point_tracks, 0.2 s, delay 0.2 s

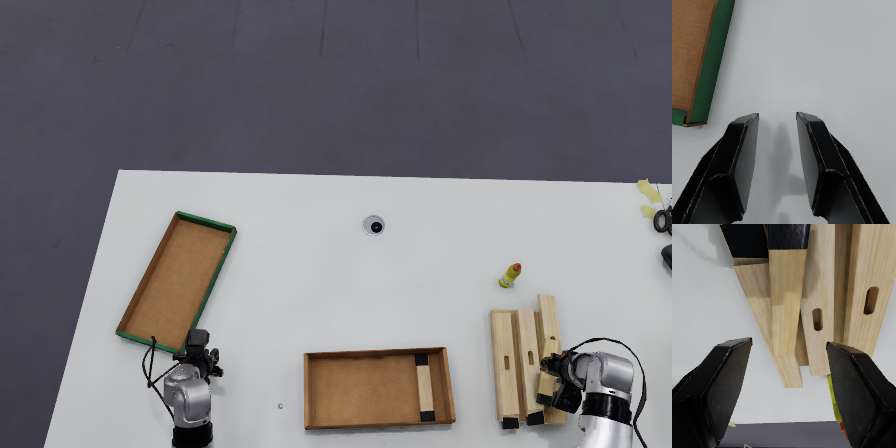R 430 281 984, 8 26 96, -95 -26 15, 47. L -267 268 1066, 5 -11 99, 100 5 -4, 24. Camera 1137, -2 -45 -89
0: (581.5, 370.2, 0.869)
1: (575.5, 374.5, 0.979)
2: (540.2, 363.8, 0.990)
10: (190.0, 374.7, 0.947)
11: (219.4, 352.4, 1.065)
12: (198.7, 351.2, 1.067)

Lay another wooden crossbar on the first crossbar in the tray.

0: (578.0, 370.2, 0.887)
1: (573.0, 374.6, 0.997)
2: (537.8, 364.0, 1.007)
10: (189.7, 375.0, 0.947)
11: (218.9, 352.4, 1.066)
12: (198.2, 351.2, 1.067)
